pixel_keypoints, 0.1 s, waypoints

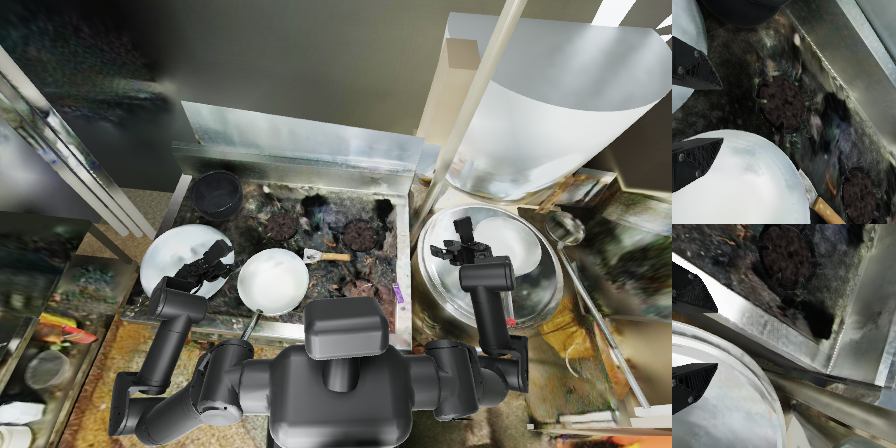R 367 76 1211, -25 -12 96, 93 -31 20, 47. L -338 107 1171, 32 -18 93, 68 72 -9, 47. Camera 1232, 3 -52 -85

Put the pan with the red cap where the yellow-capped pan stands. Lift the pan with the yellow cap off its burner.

R632534495605536498620527496 L376568496404570496398547496
